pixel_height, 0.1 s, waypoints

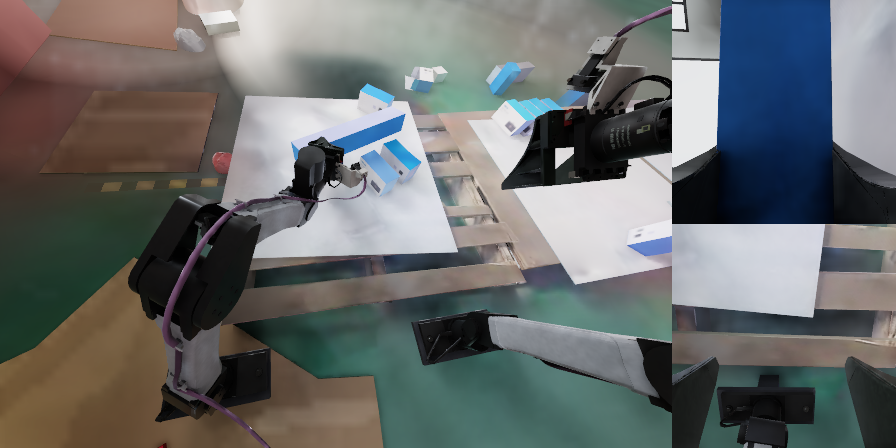R 372 253 213, -8 88 46, 99 1 14, 87. L -5 433 446, 37 17 91, 9 97 -21, 55. Camera 557, 7 91 41, 100 -7 0

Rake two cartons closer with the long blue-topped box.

R522177300500500500500 L324149125498497496458
